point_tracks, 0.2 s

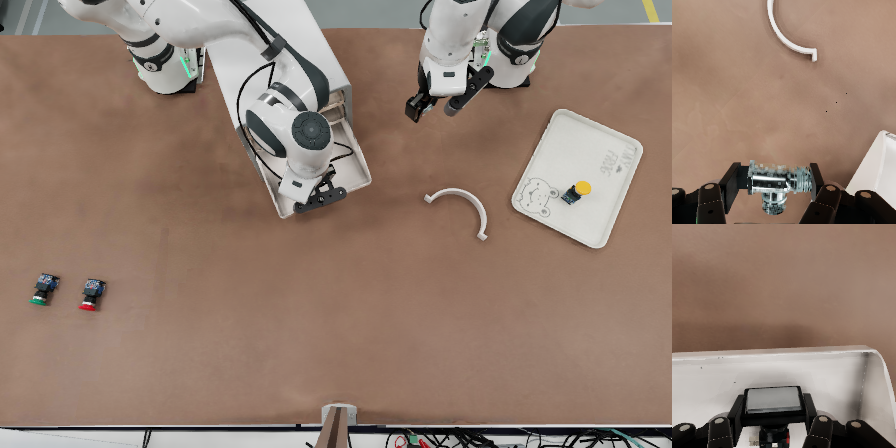R -76 -91 1037, -9 21 97, -92 35 -16, 52. L 205 -267 938, 0 29 96, -69 69 -21, 61. Camera 1045, -3 -33 -94
0: (307.6, 173.7, 0.920)
1: (319.5, 184.2, 1.043)
2: (293.4, 193.6, 1.031)
10: (435.5, 77.0, 0.823)
11: (412.1, 120.9, 0.929)
12: (434.5, 99.1, 0.946)

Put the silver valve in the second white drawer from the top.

0: (307.0, 173.5, 0.921)
1: (311.8, 186.5, 1.041)
2: (299.9, 190.8, 1.036)
10: (435.0, 77.0, 0.822)
11: (417.3, 115.4, 0.932)
12: (428.4, 104.5, 0.941)
